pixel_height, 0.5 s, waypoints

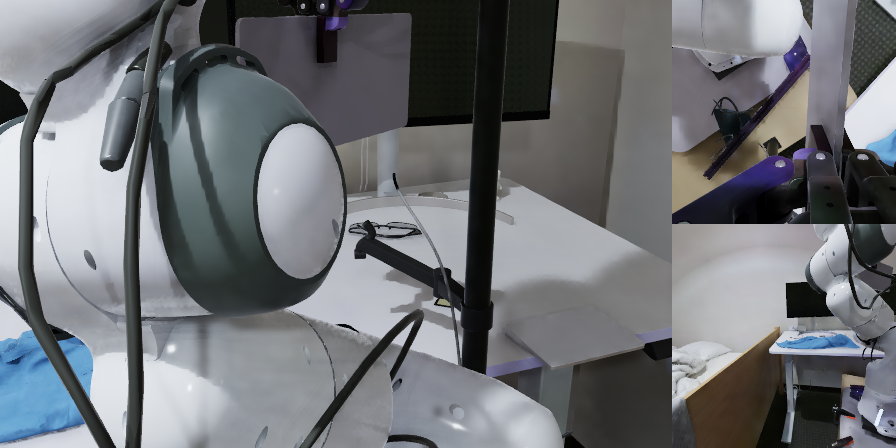R -13 102 679, -2 100 -7, -86 1 51, 7. Camera 567, 0 36 93, 100 0 0

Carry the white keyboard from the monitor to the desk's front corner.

R406048465500532504493
